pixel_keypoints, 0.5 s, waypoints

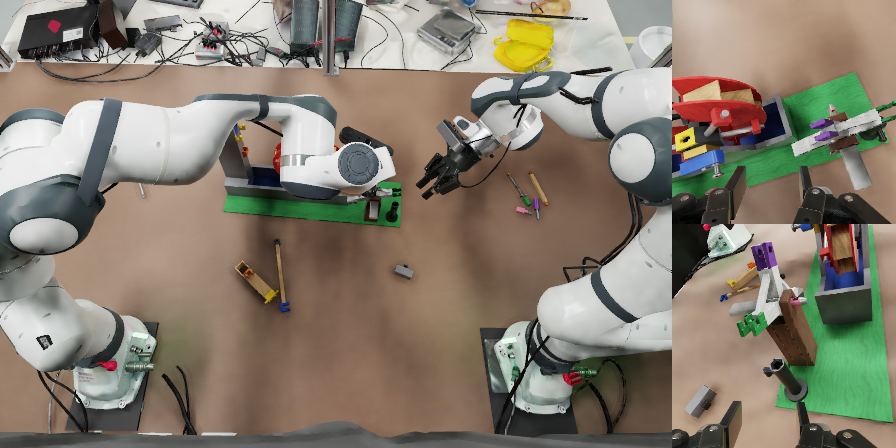R 244 -96 1134, -68 62 40, -16 -66 74, 46. L 26 -101 1020, -3 -1 100, 90 43 3, 48. Camera 1092, 2 -44 -90

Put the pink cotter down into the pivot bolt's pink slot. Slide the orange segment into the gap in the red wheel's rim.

R626399491598456502597443503 L474344436481382443464351443
